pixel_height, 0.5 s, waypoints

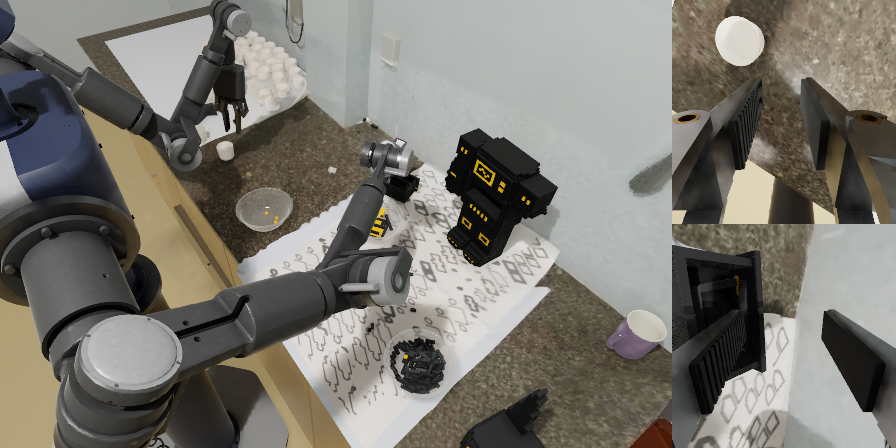R 173 824 977, 31 65 70, 39 -76 53, 52. L -300 792 1094, -8 100 -2, 97 7 -24, 26. Camera 933, 0 74 67, 100 0 0

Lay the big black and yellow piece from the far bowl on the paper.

R398160118499500500513 L233127141500500500503
